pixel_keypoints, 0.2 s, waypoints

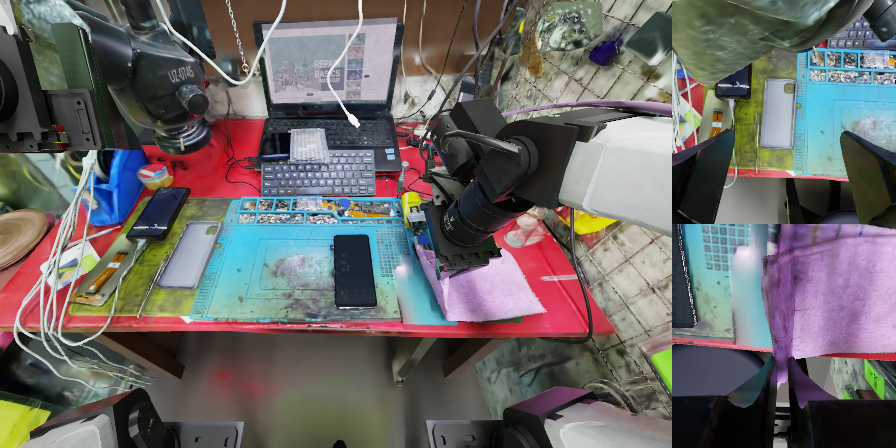R 167 72 430, -1 39 92, 99 -10 6, 9. L -279 -96 312, -1 -25 97, 100 -3 0, 87. Camera 468, 0 -66 -75

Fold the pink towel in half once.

R651526462601564474613561474
